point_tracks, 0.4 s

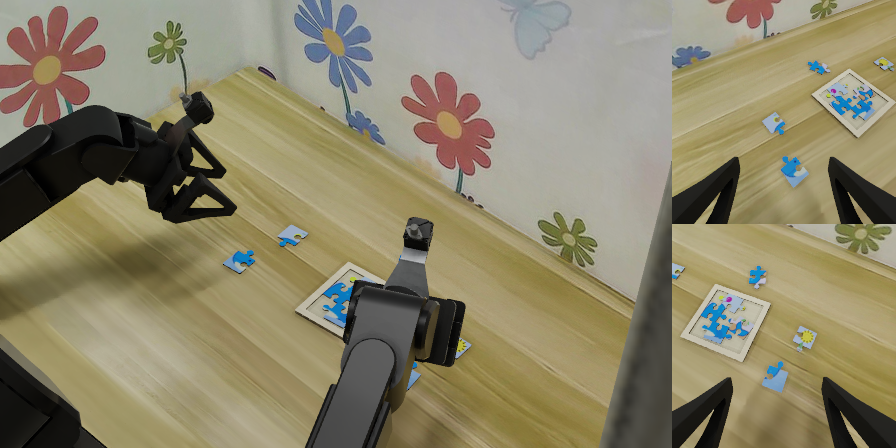R 80 107 1202, 18 9 98, 96 19 -20, 70. L -140 -42 1360, 78 31 55, 25 65 -72, 69. Camera 987, 0 -75 -66
0: (396.1, 322.6, 1.084)
1: (369.9, 314.5, 1.211)
2: (451.2, 332.3, 1.193)
10: (135.0, 155.4, 1.294)
11: (227.5, 212.6, 1.328)
12: (214.7, 167.0, 1.392)

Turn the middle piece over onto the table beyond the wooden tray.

0: (396.2, 319.6, 1.082)
1: (370.2, 310.4, 1.208)
2: (452.1, 327.9, 1.190)
10: (134.1, 156.7, 1.294)
11: (226.7, 214.4, 1.327)
12: (213.8, 167.9, 1.392)
